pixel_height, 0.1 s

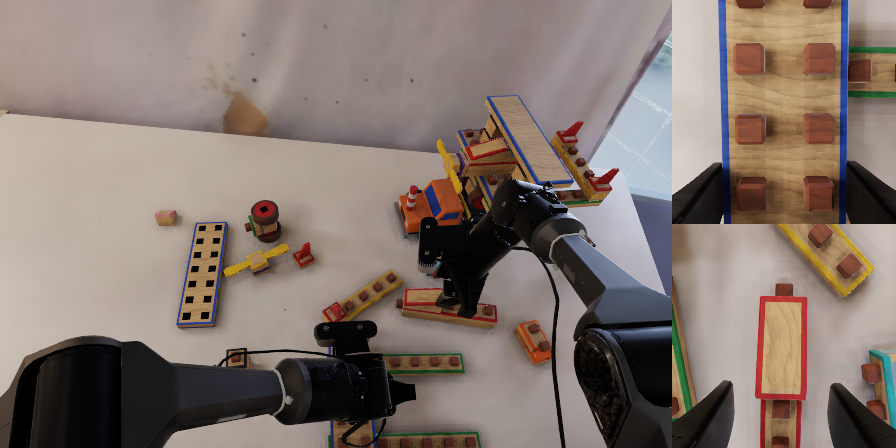R 176 642 363, -26 97 2, 15 2 99, 49. L 22 683 202, -1 97 24, 100 0 3, 63. Camera 733, 0 79 61, 100 0 0

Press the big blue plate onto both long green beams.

R444287091500500500501 L348397050501502500459
